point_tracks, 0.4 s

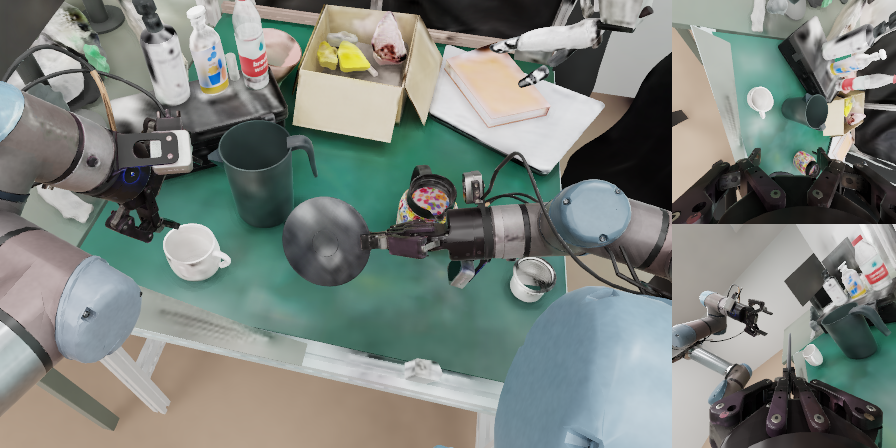R 50 25 740, -98 7 17, 15 -23 96, 5. L -207 -44 690, 33 15 93, 35 -94 3, 87. Camera 858, 1 -58 -82
0: (452.1, 235.3, 0.719)
1: (368.6, 243.2, 0.728)
2: (370.1, 238.8, 0.752)
10: (123.0, 170.7, 0.578)
11: (199.8, 156.3, 0.692)
12: (172.3, 228.8, 0.689)

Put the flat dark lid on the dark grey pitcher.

0: (402.2, 173.3, 0.716)
1: (321.6, 151.9, 0.724)
2: (323.5, 155.8, 0.744)
10: (122.8, 170.9, 0.578)
11: (199.8, 156.3, 0.692)
12: (172.2, 229.0, 0.689)
